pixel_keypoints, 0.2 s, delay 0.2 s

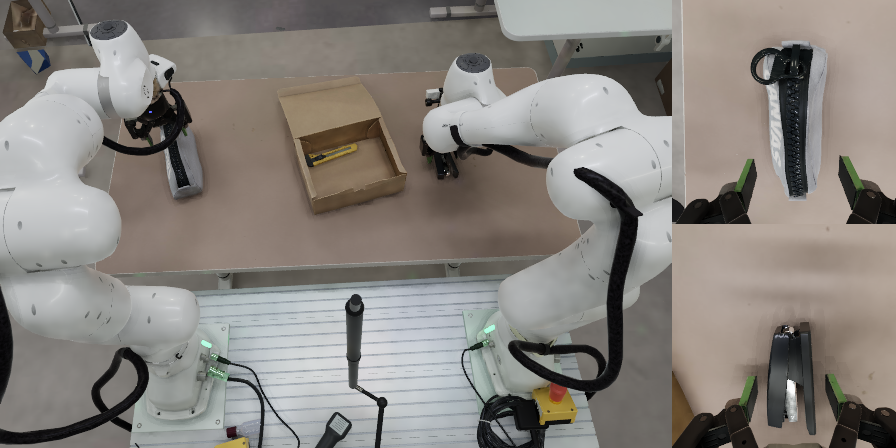R 283 -178 1317, 1 44 90, 98 -18 7, 65. L -414 -213 1233, 2 43 90, 94 -31 12, 81. Camera 1138, -2 -43 -90

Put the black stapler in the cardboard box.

R614361505598404506614400503 L317325500
